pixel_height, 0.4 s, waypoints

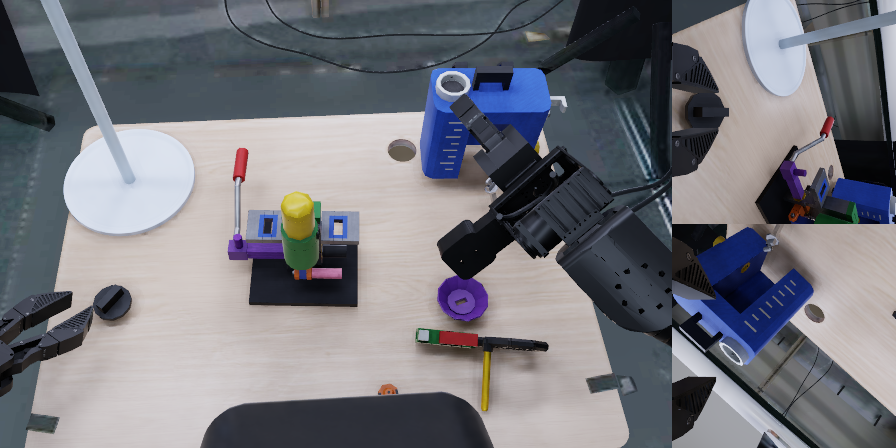R 190 675 579, -8 51 86, -69 -65 32, 73. L -354 832 390, 48 50 72, 83 0 -56, 35. Camera 906, 0 84 54, 100 0 0

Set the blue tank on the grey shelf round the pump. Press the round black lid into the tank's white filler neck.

R489114227524493464501 L075310074500500500499
